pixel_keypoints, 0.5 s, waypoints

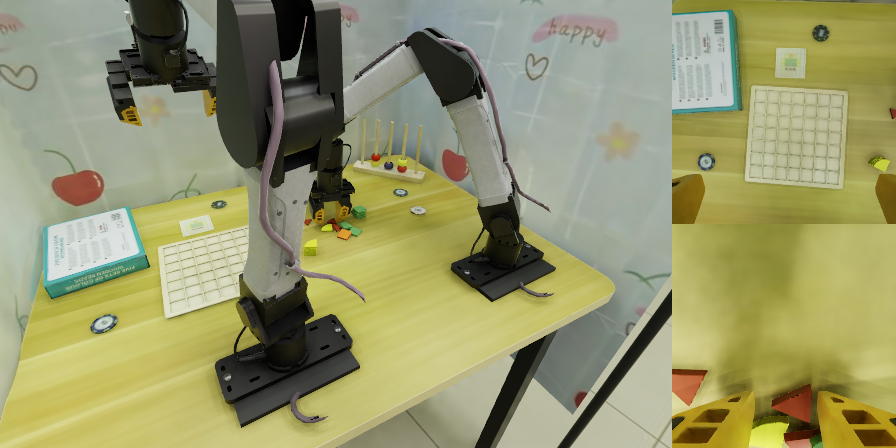R -16 -15 851, -1 83 56, 97 -13 22, 34. L -250 -172 549, -25 51 82, 87 -26 43, 94. Camera 474, 0 -83 -56

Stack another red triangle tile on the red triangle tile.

R494407479484476486497475482 L327225500
